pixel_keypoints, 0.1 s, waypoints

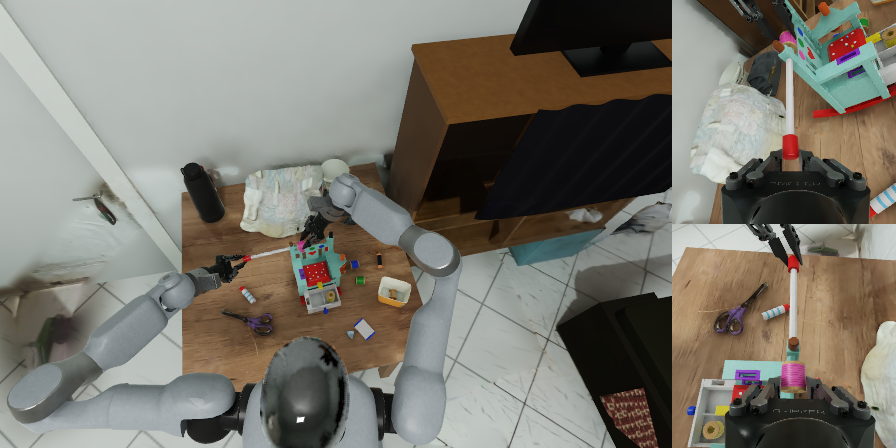R -115 68 1327, -50 56 66, -27 -83 49, 29. L -311 119 1304, 44 -23 87, 20 97 16, 19. Camera 1403, 2 -52 -86

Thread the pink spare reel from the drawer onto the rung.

R483502502468535506466527496 L385570500410556499409548501
